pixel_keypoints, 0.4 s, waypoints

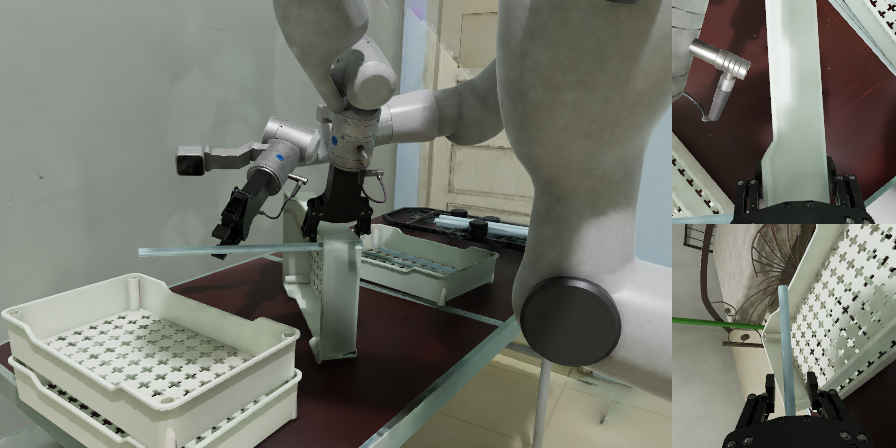R -152 20 733, -31 62 -72, -18 70 69, 31. L -2 19 796, -14 77 63, 97 -3 25, 57. Camera 411, 0 -96 -26

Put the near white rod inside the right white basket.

R426458484390515479389557483 L511418500511519494487520507
